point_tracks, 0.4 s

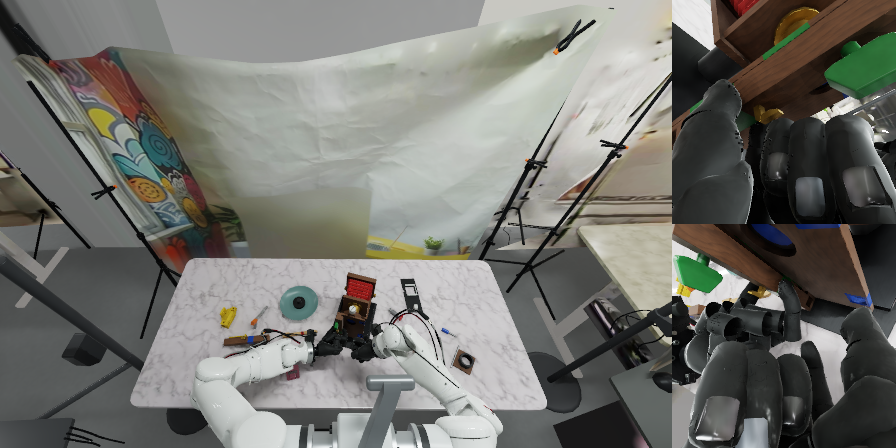R 93 467 1197, 6 7 100, 80 -60 -1, 34, tips 14 -131 210, 28 -162 197, 12 -122 113, 25 -126 115, 25 -115 98. L 14 439 1252, 27 -50 82, 96 20 -19, 24, tips -12 149 190, -2 172 193, -9 130 109, -4 127 98, 8 126 85. Camera 1320, 1 -69 -73
0: (360.1, 352.6, 1.078)
1: (354.0, 345.9, 1.198)
2: (365.0, 337.7, 1.197)
3: (0.014, -0.131, 0.210)
4: (0.028, -0.162, 0.197)
5: (0.012, -0.122, 0.113)
6: (0.025, -0.126, 0.115)
7: (0.025, -0.115, 0.098)
10: (331.3, 354.7, 1.153)
11: (344.5, 331.3, 1.248)
12: (334.3, 328.5, 1.256)
13: (-0.012, 0.149, 0.190)
14: (-0.002, 0.172, 0.193)
15: (-0.009, 0.130, 0.109)
16: (-0.004, 0.127, 0.098)
17: (0.008, 0.126, 0.085)

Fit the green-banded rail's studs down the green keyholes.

0: (360.1, 352.6, 1.078)
1: (354.1, 345.7, 1.197)
2: (364.8, 337.7, 1.197)
3: (0.013, -0.131, 0.210)
10: (331.7, 354.7, 1.153)
11: (347.5, 332.1, 1.246)
12: (332.1, 327.9, 1.259)
13: (-0.022, 0.140, 0.194)
14: (-0.011, 0.187, 0.199)
